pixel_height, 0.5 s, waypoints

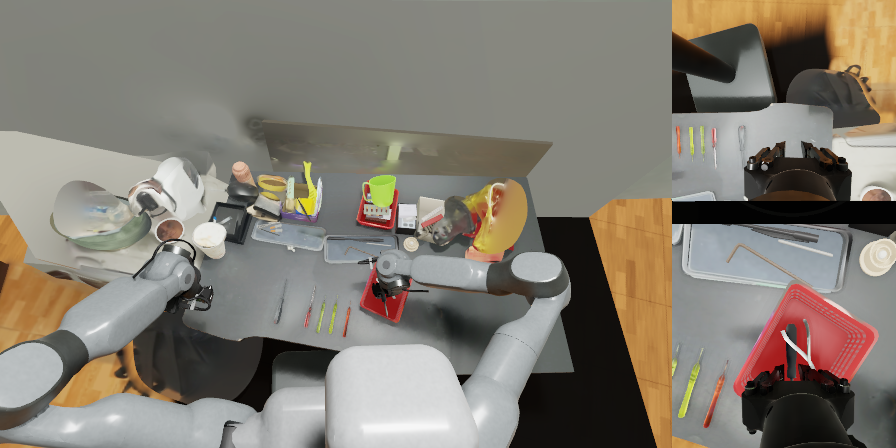R 165 1368 339, 0 100 -1, 99 1 17, 24. L -347 1145 272, 0 100 1, -98 0 19, 28. Camera 1386, 1 92 40, 100 -1 0

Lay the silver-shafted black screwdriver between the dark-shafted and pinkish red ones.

R383296020501500500476 L205301241500500500501
